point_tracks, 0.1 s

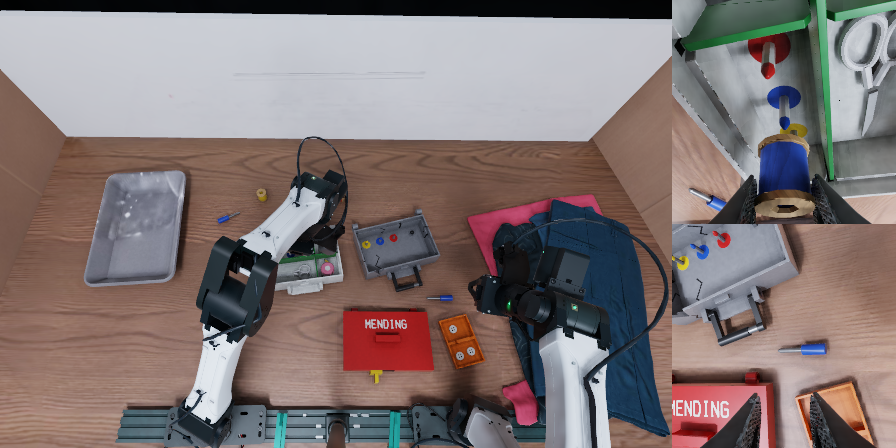R 285 129 723, -24 -4 97, 95 19 25, 22. L -112 48 873, -41 38 83, -7 89 -44, 25. Camera 876, 1 -45 -89
0: (521.7, 303.2, 0.607)
1: (468.4, 286.4, 0.718)
2: (486.3, 289.5, 0.728)
10: (306.5, 224.9, 0.774)
11: (288.8, 252.2, 0.863)
12: (291.1, 235.2, 0.883)

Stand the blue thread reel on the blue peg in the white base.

0: (521.7, 303.2, 0.607)
1: (468.3, 286.4, 0.718)
2: (486.2, 289.4, 0.728)
10: (306.8, 225.7, 0.779)
11: (288.8, 252.5, 0.868)
12: (290.8, 238.1, 0.886)
